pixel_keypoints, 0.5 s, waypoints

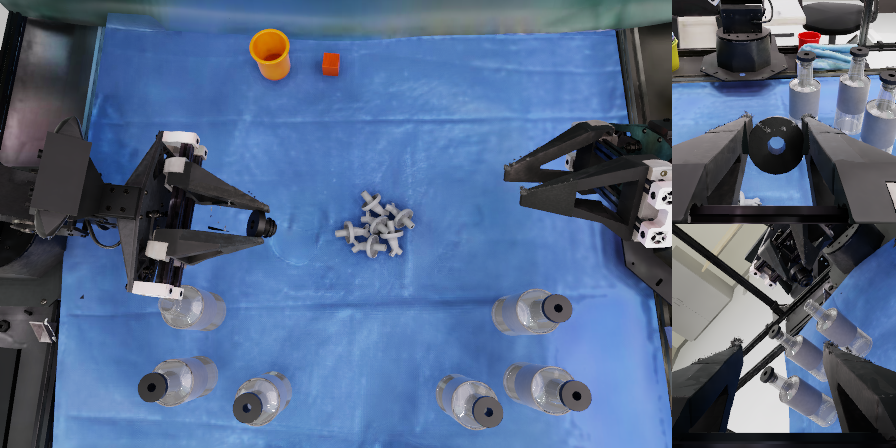R 156 -36 389, -100 4 8, 6 -48 88, 42. L -77 0 442, 99 10 -1, -10 97 -23, 25. Camera 680, -4 -24 -97

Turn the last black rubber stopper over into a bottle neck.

R905428415800517466772407410 L206508398339586540346556527
